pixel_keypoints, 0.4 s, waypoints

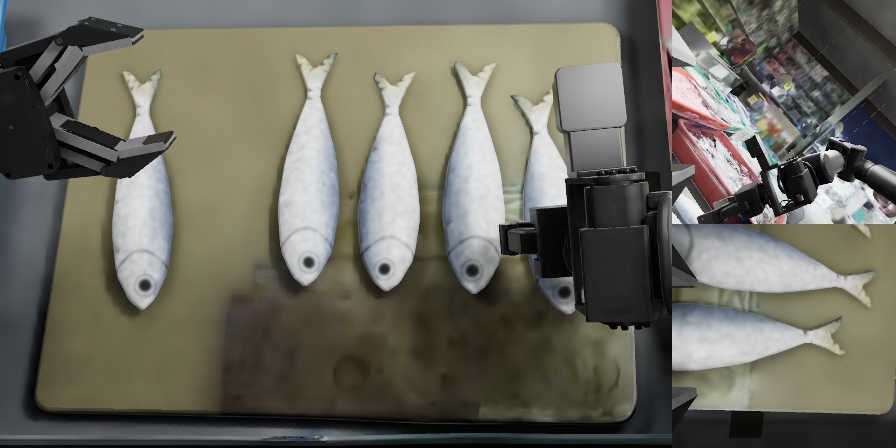R 201 7 786, 7 -4 100, 99 -9 -7, 73. L -137 -97 650, 97 -17 -16, 22 90 39, 73. Camera 1624, -10 -30 -95

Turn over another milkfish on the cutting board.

R749542541671535535772522535 L193354515354390493318198526
